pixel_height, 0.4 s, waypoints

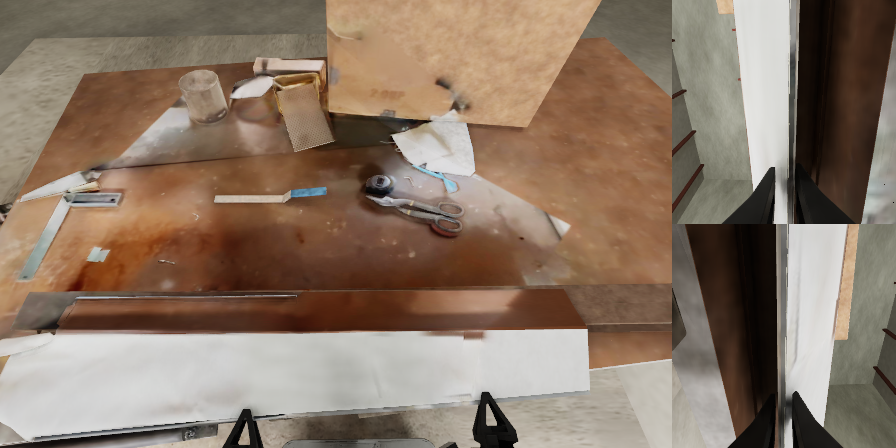R 294 751 82, -1 -4 100, 0 -100 -4, 10. L -180 745 50, 1 -4 100, -1 100 4, 12. Base. Camera 793, -1 83 56, 100 1 0

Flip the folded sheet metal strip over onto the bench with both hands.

R489399054498500499490 L246416061499500499488
